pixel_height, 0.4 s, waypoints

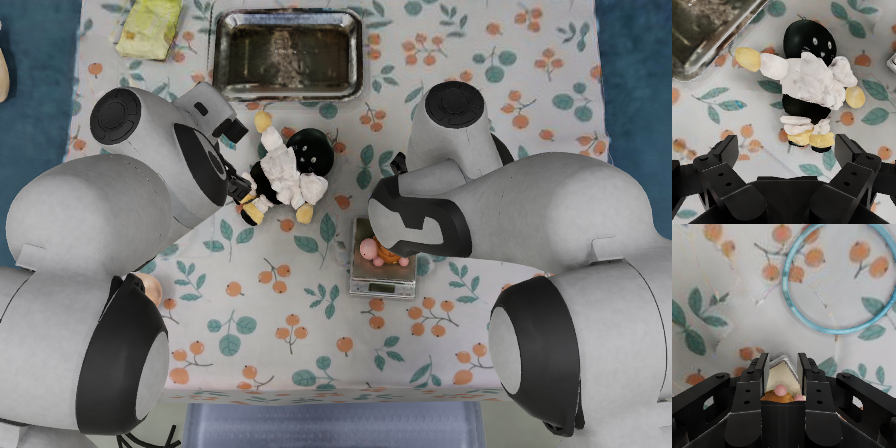R 139 1200 467, 0 100 2, 81 1 -58, 26. L -167 1158 507, 26 94 22, 66 0 -75, 85. Camera 1278, 0 94 34, 100 0 0

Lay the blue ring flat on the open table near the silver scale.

R450178035498488500501 L225166120500500500500
